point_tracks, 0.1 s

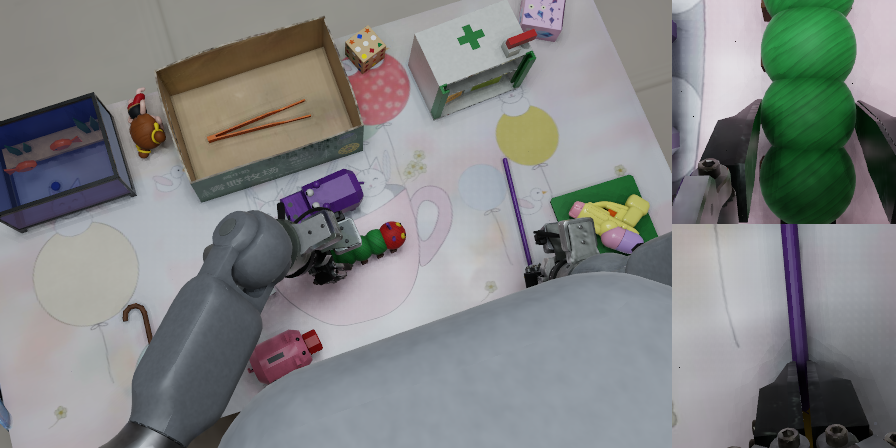R 323 74 1224, -6 -3 100, 98 -19 5, 7. L 12 48 1198, 40 5 91, 37 90 -21, 42. Camera 1221, 0 -22 -97
0: (558.7, 276.5, 1.104)
1: (524.9, 270.8, 1.223)
2: (540.6, 267.7, 1.225)
10: (311.5, 253.3, 1.089)
11: (350.9, 271.7, 1.192)
12: (336.6, 236.7, 1.205)

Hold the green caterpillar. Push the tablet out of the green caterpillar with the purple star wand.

0: (559.5, 275.8, 1.105)
1: (527.7, 269.6, 1.225)
2: (539.4, 267.3, 1.226)
10: (311.3, 252.9, 1.089)
11: (346.0, 259.7, 1.196)
12: (341.3, 248.4, 1.201)
